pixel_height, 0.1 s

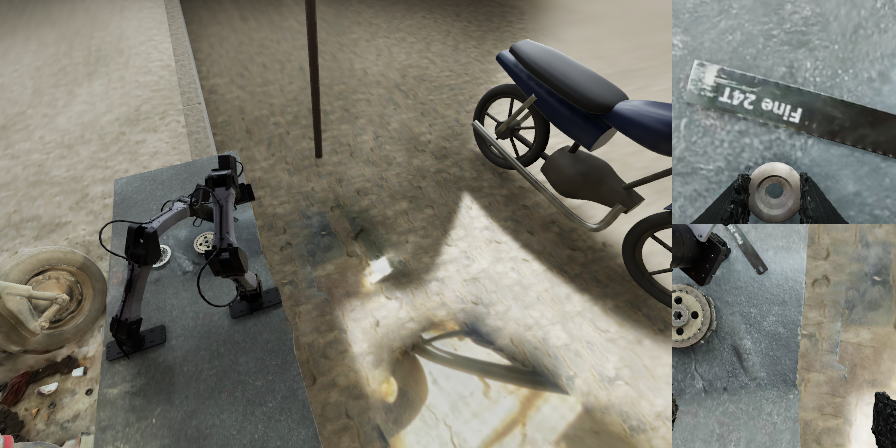R -372 939 794, -16 90 41, 93 0 36, 94. L -544 1213 929, 13 90 42, 95 1 -31, 26. Camera 1509, 0 81 59, 100 0 0

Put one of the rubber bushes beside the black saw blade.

R236202570 L219218289501500500494
